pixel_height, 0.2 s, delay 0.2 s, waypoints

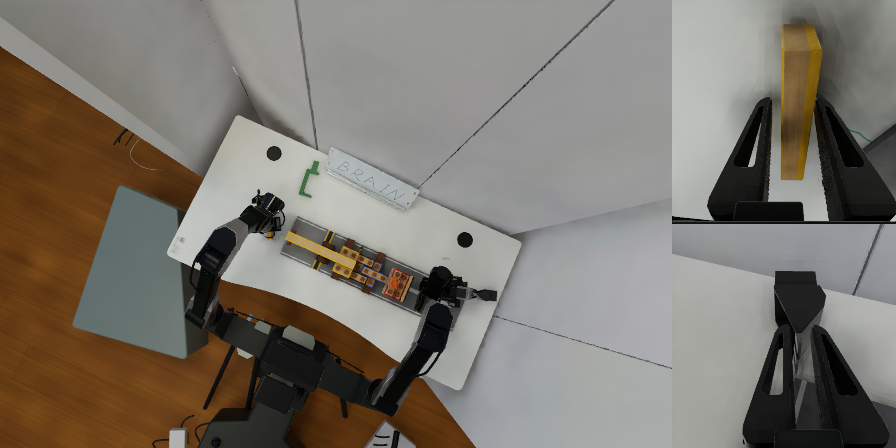R 493 1376 -104, 96 26 -11, -12 0 -99, 18. L -247 1412 138, 0 100 0, 100 0 8, 31. Camera 1430, 0 99 11, 100 0 0

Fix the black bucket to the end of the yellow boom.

R472293042500500500482 L269227015499502500469
